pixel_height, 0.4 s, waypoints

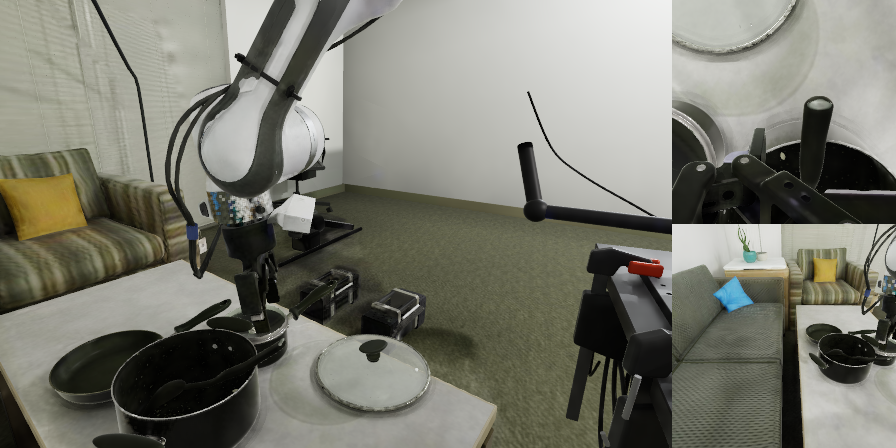R -107 314 530, 18 98 0, -1 0 -100, 89. Camera 516, 0 29 96, 100 0 0

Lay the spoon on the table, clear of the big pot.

R270353132500498500500
